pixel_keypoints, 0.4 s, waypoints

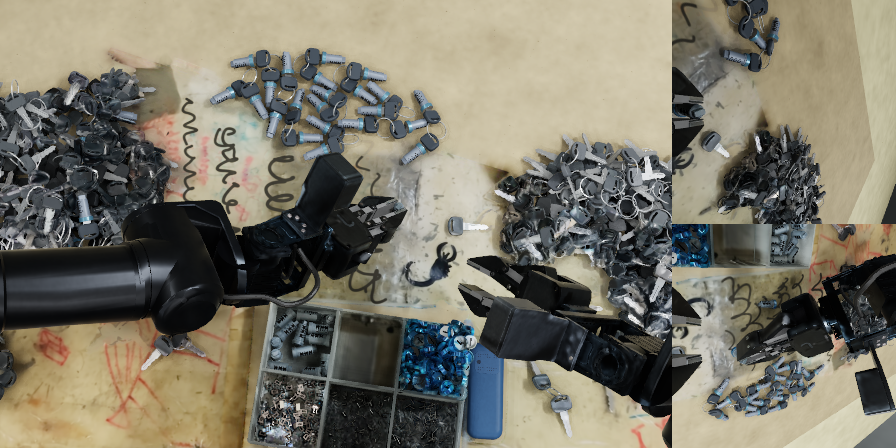R 157 61 925, -55 -32 77, 31 -94 -17, 22. L 65 -11 1039, 71 -27 65, 62 68 -39, 12. Camera 1073, 0 -27 -96

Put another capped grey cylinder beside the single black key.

R754600492665594499672543506 L483543544554507544545491538
